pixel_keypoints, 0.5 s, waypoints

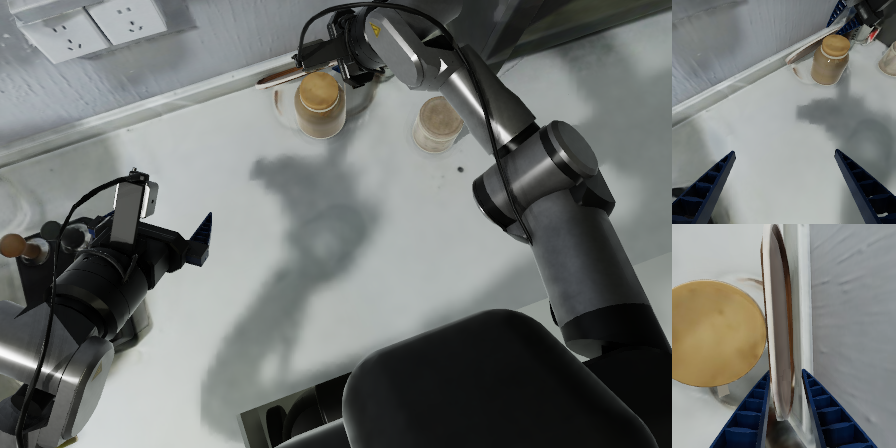R -3 -304 897, -38 -11 92, -31 -92 -23, 30. L -238 -18 723, 20 -57 80, 97 26 -5, 97. Camera 919, 0 -21 -98

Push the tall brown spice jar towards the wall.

R535224464509272470499225468 L297558500379497500302465500
